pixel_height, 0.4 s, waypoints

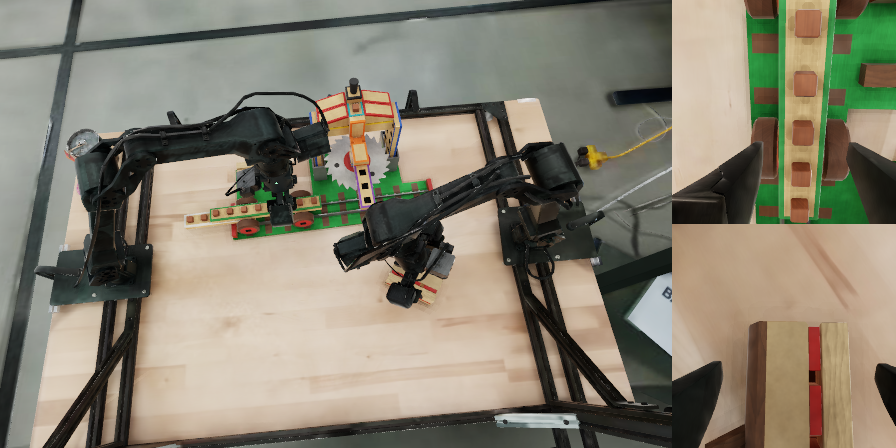R 172 801 191, 45 87 -22, -45 0 -89, 79. L -127 786 366, -1 100 -1, -13 1 99, 45. Camera 890, -2 93 36, 100 2 0

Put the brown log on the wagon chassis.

R431285055500500500501 L272195136507542490501
